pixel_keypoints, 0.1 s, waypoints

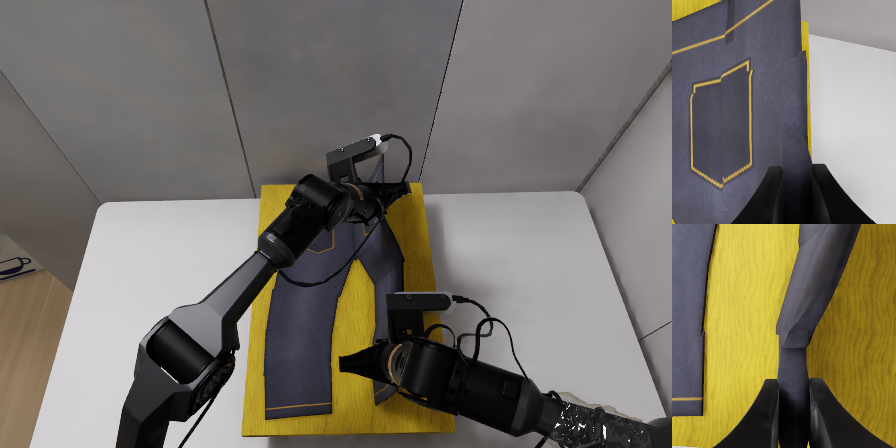R 80 198 707, -9 19 98, 100 -2 9, 12. L 72 -38 835, 42 -4 90, 87 -28 -42, 12. Camera 941, 0 -53 -85

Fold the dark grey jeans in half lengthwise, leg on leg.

R526710489510700492522698490 L474476497510470501501474495
